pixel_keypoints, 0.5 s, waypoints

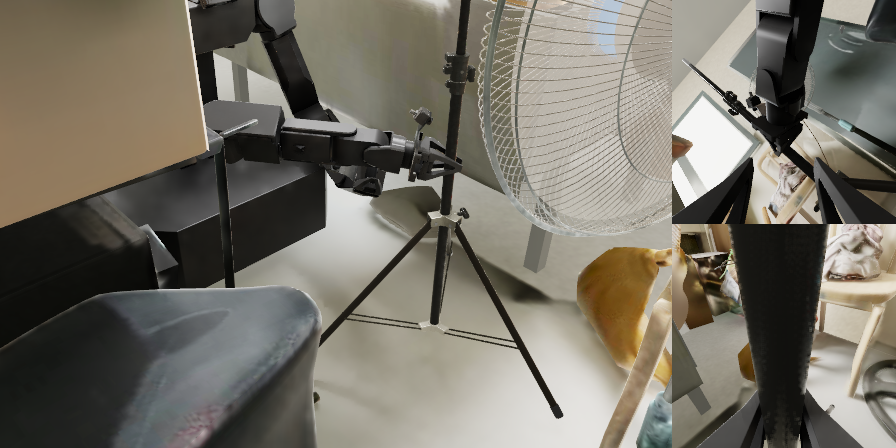R 243 -121 1299, 98 20 -3, -14 58 -80, 21. L 92 -127 1469, 12 -9 -99, -22 97 -12, 48. Camera 394, 0 -83 -56

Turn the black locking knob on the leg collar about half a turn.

R562403511619417505619423518
